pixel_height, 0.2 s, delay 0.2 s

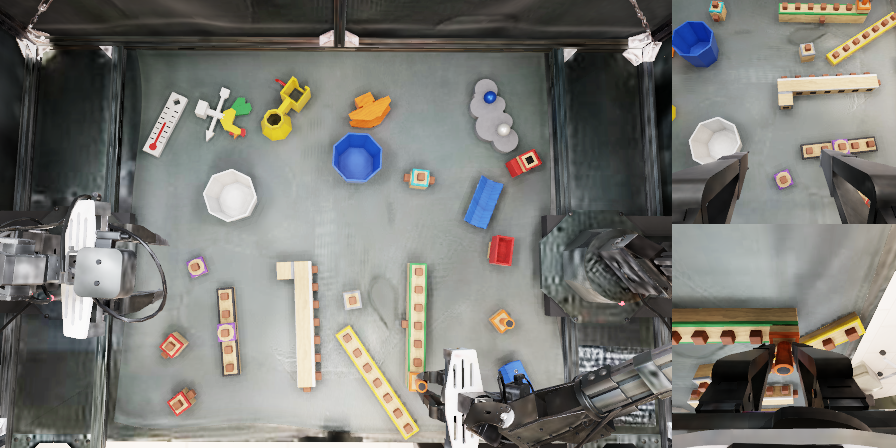R 155 799 -198, -34 94 1, -4 -1 -100, 15. L -225 594 1, 57 82 -1, -1 0 -100, 55. Camera 864, 1 100 10, 100 -1 0

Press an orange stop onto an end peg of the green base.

R424385063500501499485 L159267270500500500501
